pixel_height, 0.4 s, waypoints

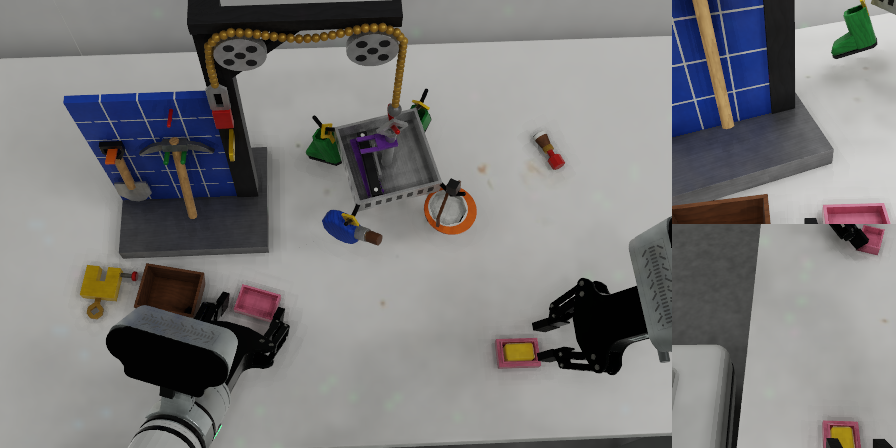R 212 732 190, -57 82 -2, -5 0 100, 24. L -92 768 228, 21 65 73, 96 0 -28, 55. Camera 794, 0 92 40, 100 0 0

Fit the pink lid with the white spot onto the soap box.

R551340062500500500499 L255304015500500500501
